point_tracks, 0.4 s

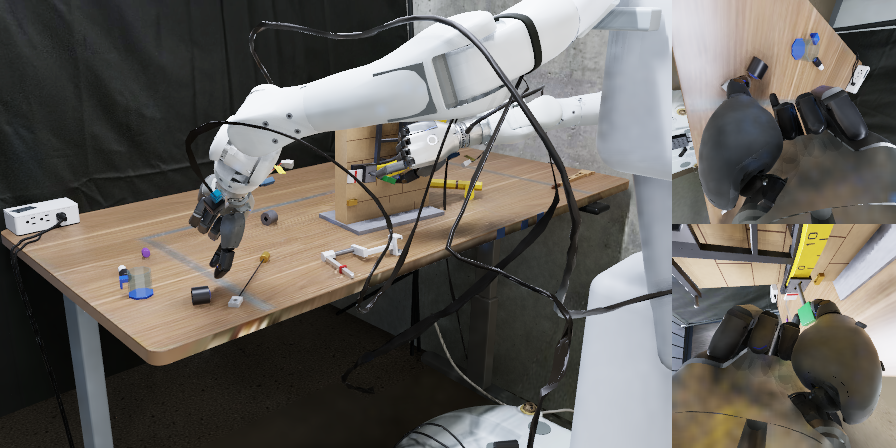R 108 -98 1426, -66 21 72, 75 23 62, 23, tips -78 -147 222, -77 -179 224, -38 -138 130, -17 -140 127, 0 -149 119. L -203 71 1137, -47 87 14, -31 -31 90, 41, tips -58 145 220, -59 196 221, -22 149 125, -2 151 121, 15 158 110. Camera 496, 0 -95 -32
0: (431.3, 161.1, 1.339)
1: (380.2, 174.3, 1.412)
2: (394.7, 179.9, 1.439)
3: (-0.078, -0.147, 0.222)
4: (-0.077, -0.179, 0.224)
5: (-0.038, -0.138, 0.130)
6: (-0.017, -0.140, 0.127)
7: (0.000, -0.149, 0.119)
10: (247.1, 203.7, 1.121)
11: (211.8, 260.2, 1.165)
12: (217.4, 273.5, 1.110)
13: (-0.058, 0.145, 0.220)
14: (-0.059, 0.196, 0.221)
15: (-0.022, 0.149, 0.125)
16: (-0.002, 0.151, 0.121)
17: (0.015, 0.158, 0.110)

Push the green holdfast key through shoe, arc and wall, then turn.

0: (429.4, 160.2, 1.343)
1: (382.5, 174.9, 1.423)
2: (389.2, 177.5, 1.436)
4: (-0.077, -0.180, 0.224)
10: (247.1, 203.7, 1.121)
11: (211.7, 259.9, 1.166)
12: (217.6, 273.9, 1.109)
14: (-0.058, 0.196, 0.221)
